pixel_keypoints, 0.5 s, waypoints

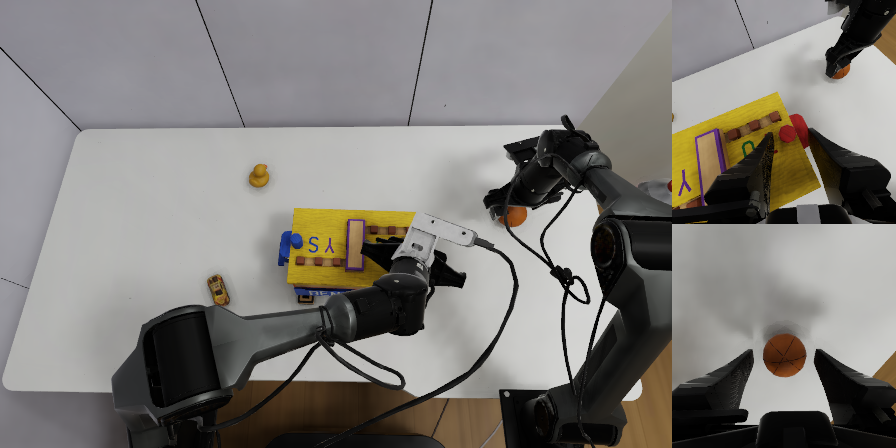R 363 -33 879, 4 39 92, 97 -23 6, 82. L 137 43 738, 25 -24 94, 93 31 -17, 45. Camera 854, -4 -40 -92

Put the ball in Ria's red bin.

R697439511664485512686477508 L572568512584534515572529505
